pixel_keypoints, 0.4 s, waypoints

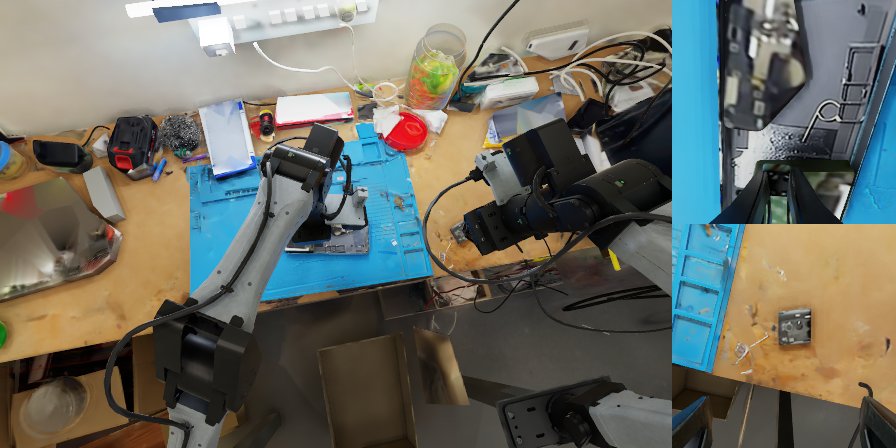R 250 -2 608, -10 10 99, 91 -40 13, 76. L -45 7 710, 2 31 95, 12 94 -31, 12. Camera 712, 0 -32 -95

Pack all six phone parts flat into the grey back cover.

R697484500627514500674482499 L476474507482516507480498504
